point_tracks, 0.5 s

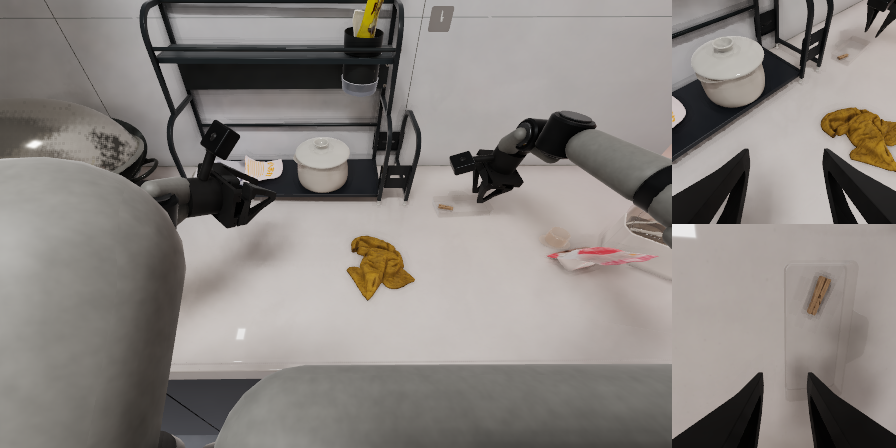R 339 -70 713, -12 61 79, -6 -79 60, 29. L -132 -59 529, 63 -17 76, 72 50 -48, 50. Base. Camera 550, 0 -69 -72
0: (508.6, 154.3, 0.619)
1: (483.2, 202.2, 0.698)
2: (476.0, 186.8, 0.728)
10: (193.4, 197.3, 0.438)
11: (273.3, 199.3, 0.512)
12: (249.4, 181.5, 0.546)
base: (0.000, 0.000, 0.000)

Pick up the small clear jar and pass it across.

0: (508.9, 155.8, 0.621)
1: (483.6, 203.4, 0.700)
2: (476.4, 187.9, 0.730)
10: (193.4, 197.2, 0.438)
11: (273.3, 199.3, 0.512)
12: (249.4, 181.4, 0.546)
